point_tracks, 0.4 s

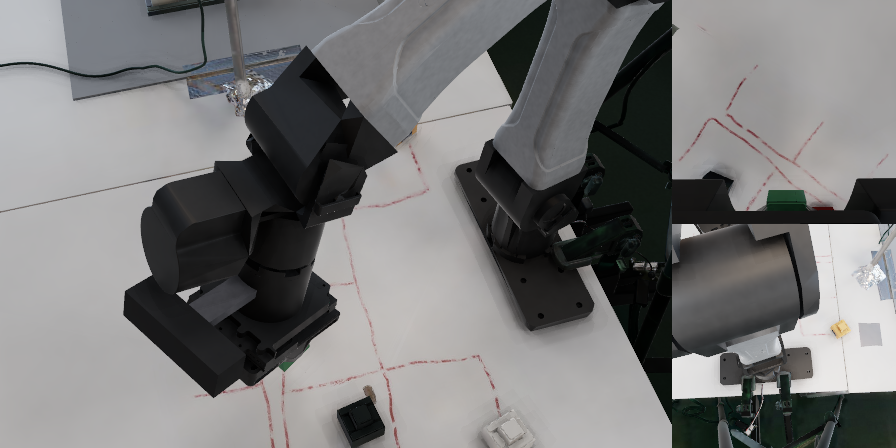R -44 98 710, -21 72 66, -74 -56 37, 29. Camera 721, 0 -55 -84
0: (312.3, 239.5, 0.631)
1: (305.7, 356.1, 0.701)
2: (264.8, 321.5, 0.719)

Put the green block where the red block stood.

0: (345.3, 234.5, 0.654)
1: (361.5, 348.5, 0.722)
2: (313.3, 343.5, 0.724)
